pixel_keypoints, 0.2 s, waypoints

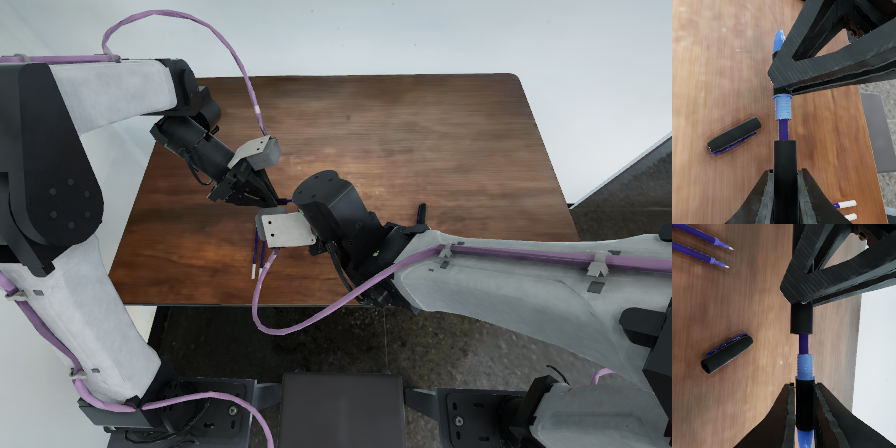R -50 -37 520, -42 -39 82, -9 -88 -47, 10. L -114 -41 533, 70 55 45, -8 69 -72, 12. Camera 555, -3 -44 -90

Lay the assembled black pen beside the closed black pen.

R495511503468476499467461508 L375399500434470508436460492
